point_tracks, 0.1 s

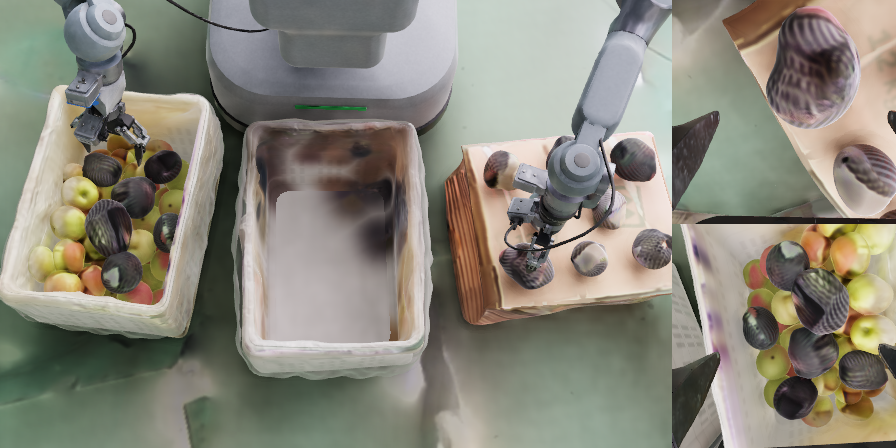R -420 -123 1626, -9 65 75, -96 -26 12, 101. L 394 55 1693, -4 50 86, 39 -79 48, 101. Camera 1924, 2 -34 -94
0: (107.3, 111.7, 1.535)
1: (144.3, 167.3, 1.619)
2: (85.0, 150.9, 1.633)
10: (550.5, 221.0, 1.590)
11: (543.5, 227.5, 1.722)
12: (526.4, 276.9, 1.664)

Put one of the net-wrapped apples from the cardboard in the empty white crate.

0: (107.4, 111.7, 1.536)
1: (144.4, 167.3, 1.619)
2: (85.1, 151.0, 1.633)
10: (549.7, 219.2, 1.592)
11: (545.2, 225.2, 1.724)
12: (525.1, 273.9, 1.669)
